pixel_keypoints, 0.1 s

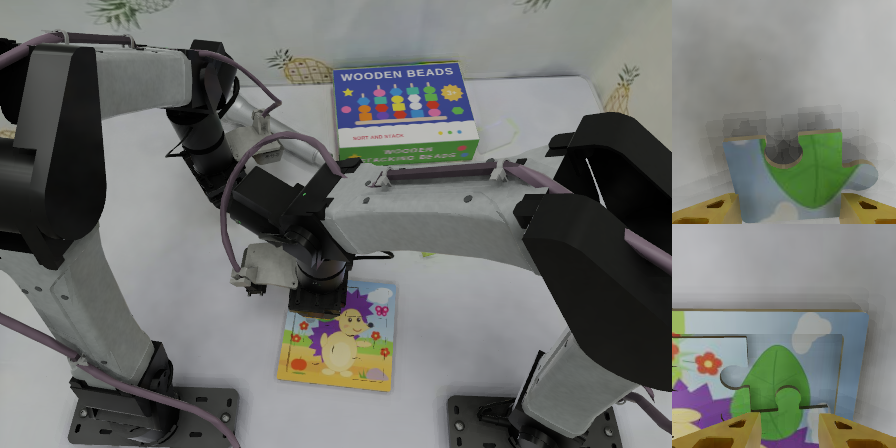R -24 94 635, -6 44 90, 9 -89 44, 23. L -168 -51 732, 5 47 88, 55 72 -42, 40. Camera 635, -2 -50 -87

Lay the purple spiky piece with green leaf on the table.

R483542496477619495481570498 L366367501396454507378419501
